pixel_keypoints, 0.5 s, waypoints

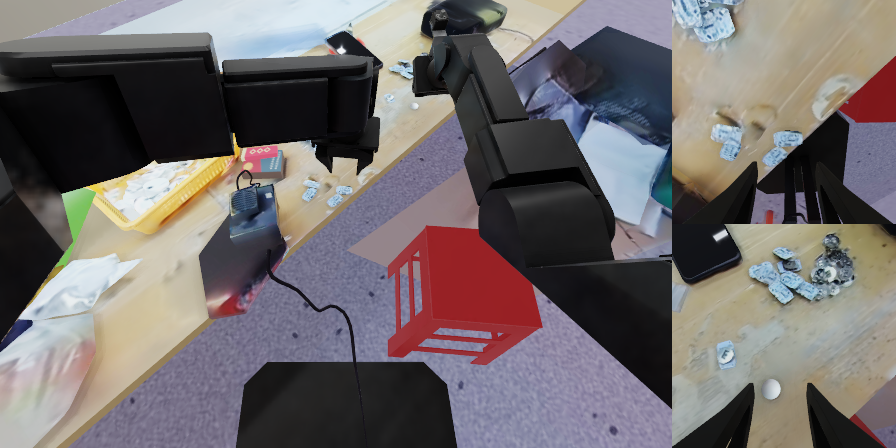R 195 -304 660, -8 -15 99, 99 -12 6, 40. L 15 -101 535, -1 49 87, 99 10 -5, 44. Base. Camera 479, 0 -49 -87

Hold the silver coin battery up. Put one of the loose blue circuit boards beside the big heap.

R605274516569305513593302514 L511346538528425531491421531 B500500500
